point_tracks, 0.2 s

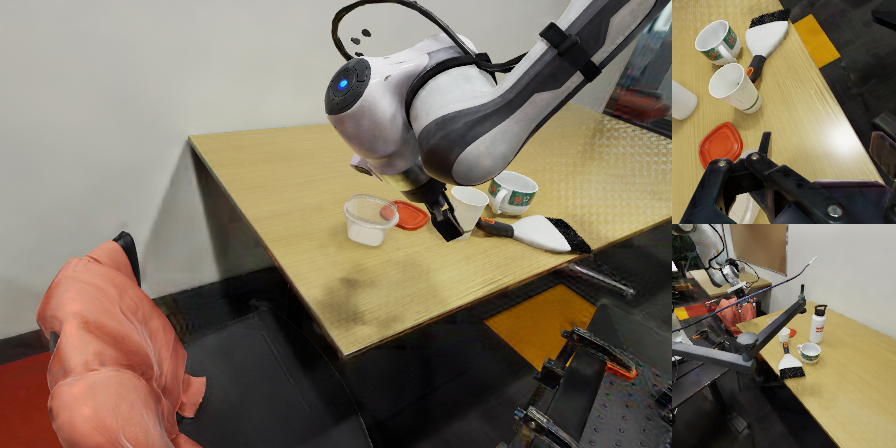R 196 -20 709, 54 38 75, 17 82 -54, 88. Camera 541, 14 -82 -55
0: (423.5, 180.0, 0.619)
1: (440.6, 187.9, 0.738)
2: (460.8, 238.6, 0.680)

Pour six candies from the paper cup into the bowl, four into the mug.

0: (426.2, 192.4, 0.671)
1: (435.0, 191.8, 0.795)
2: (466.8, 234.8, 0.740)
